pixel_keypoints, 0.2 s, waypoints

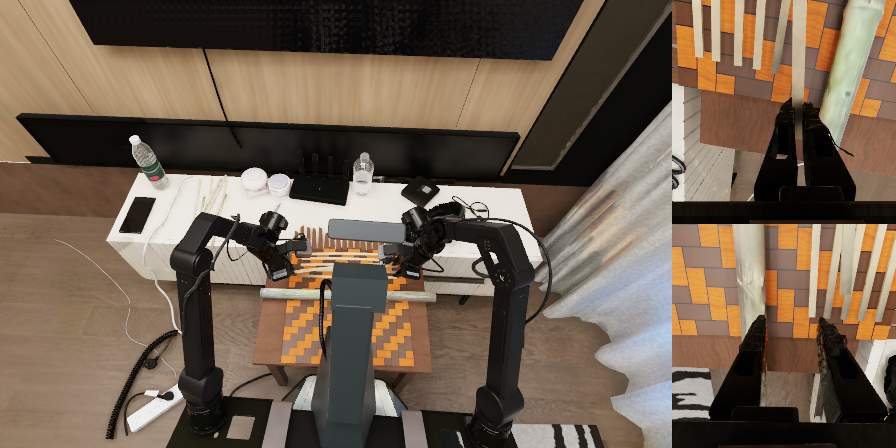R 174 130 1034, -38 52 77, 1 -83 56, 29. L -132 142 1069, 36 48 80, 15 82 -56, 7. Camera 1049, 1 -56 -83

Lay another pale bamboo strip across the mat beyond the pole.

R583538500561581498559554502 L446545501465576500466568496
